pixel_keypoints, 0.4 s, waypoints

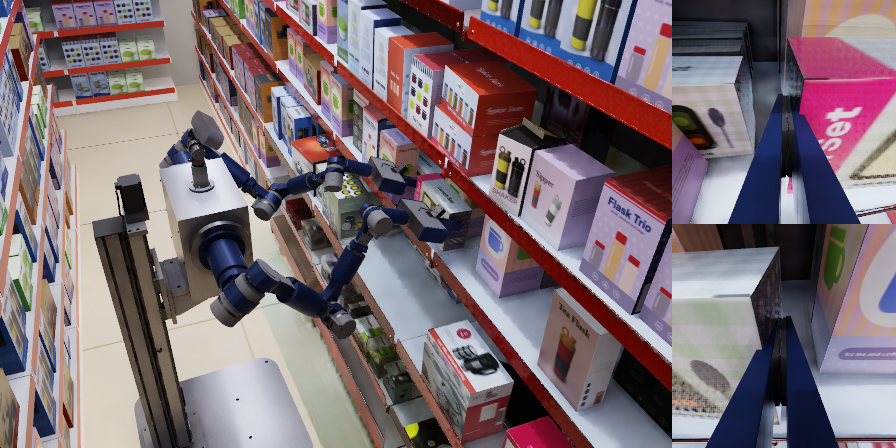R 352 5 1717, 87 12 48, 34 55 -76, 0. L 276 -127 1909, 91 19 35, 21 53 -82, 0. Base. Camera 1442, 0 -83 -56

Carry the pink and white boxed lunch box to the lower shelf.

R587492498618496498622501499 L552426498586441496584437497 B500500500
